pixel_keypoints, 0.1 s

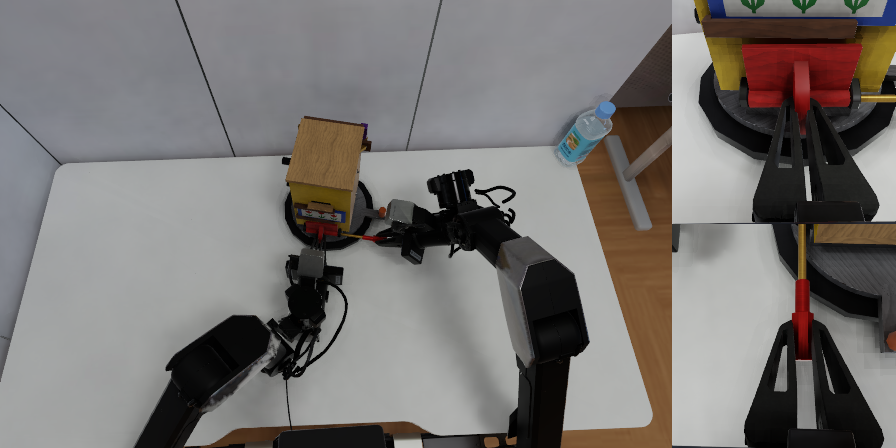R 91 29 898, -77 14 63, 16 -90 40, 13. L -31 32 901, 14 -85 51, 99 12 -6, 8. Camera 879, -1 -42 -91

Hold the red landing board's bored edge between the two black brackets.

R596508499542527503543514497 L476608499490524498481523498
